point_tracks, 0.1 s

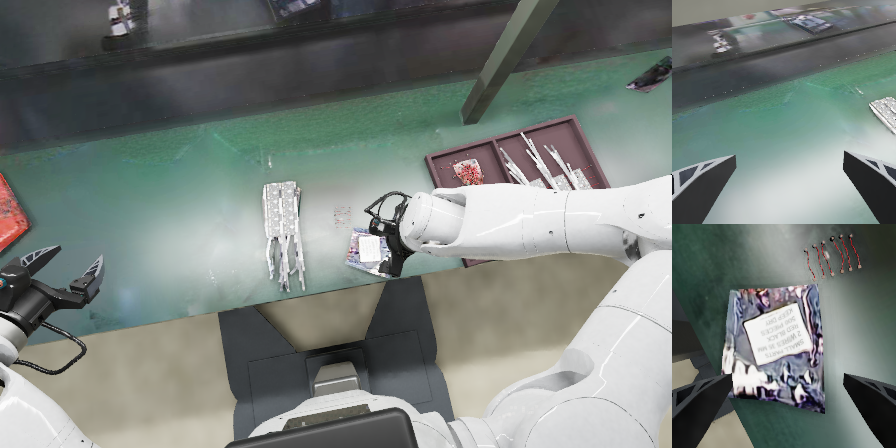R 124 47 909, -19 19 96, 28 -93 24, 87. L -465 58 734, 17 -60 78, 98 21 -5, 90. Camera 958, 0 -26 -97
0: (412.1, 236.8, 0.793)
1: (385.9, 268.5, 0.896)
2: (397.8, 222.9, 0.921)
10: (26.5, 307.5, 0.641)
11: (106.2, 263.1, 0.732)
12: (48.2, 249.9, 0.737)

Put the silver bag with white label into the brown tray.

0: (405.8, 239.1, 0.803)
1: (380.6, 270.8, 0.904)
2: (392.0, 225.3, 0.931)
